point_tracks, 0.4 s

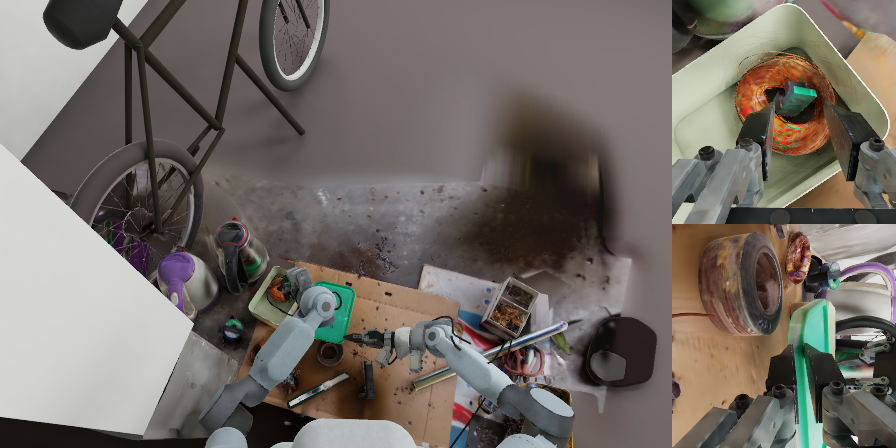R 34 359 1361, -94 4 34, -31 -53 -79, 8. L -157 207 1438, -37 -3 93, 86 -37 34, 34. Camera 1439, -1 -48 -88
0: (384.0, 339.6, 1.320)
1: (348.1, 339.2, 1.372)
2: (345.5, 336.3, 1.350)
10: (299.7, 292.2, 1.327)
11: (296.2, 282.6, 1.447)
12: (281.7, 289.4, 1.429)

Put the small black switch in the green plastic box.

0: (384.0, 339.6, 1.320)
1: (347.8, 338.8, 1.369)
2: (345.9, 336.7, 1.353)
10: (299.3, 288.5, 1.353)
11: (295.5, 281.0, 1.475)
12: (279.7, 288.6, 1.451)
